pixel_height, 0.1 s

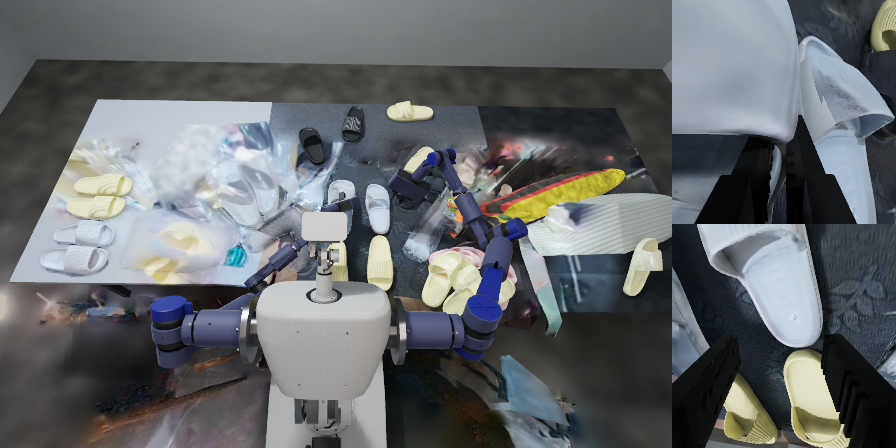R 271 1237 790, -31 95 0, 89 29 -35, 36. L 78 1317 826, 45 64 62, 84 -54 -4, 5. Camera 1412, 1 88 48, 100 -1 0

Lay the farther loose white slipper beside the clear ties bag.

R397199175500500500501 L355203071501494501495
